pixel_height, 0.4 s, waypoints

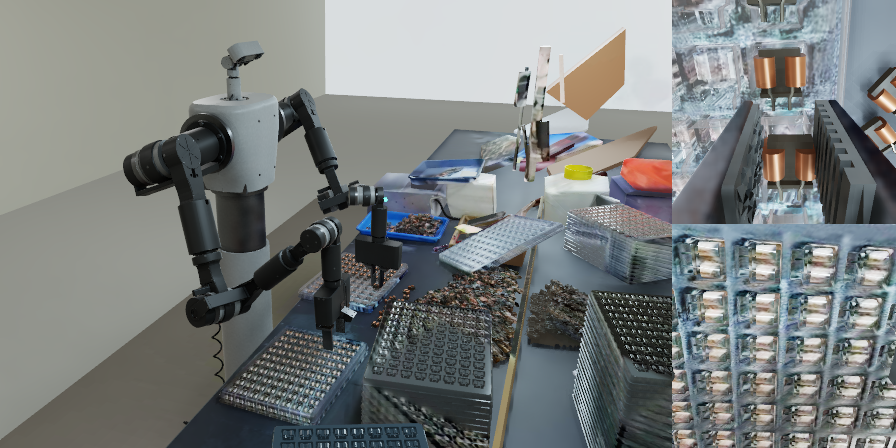R -4 777 1319, 3 100 -2, -35 -1 -94, 80. L 129 821 1720, 0 100 0, 88 0 -47, 18. Camera 874, 0 34 94, 100 0 0

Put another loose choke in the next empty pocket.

L376283051500499500495
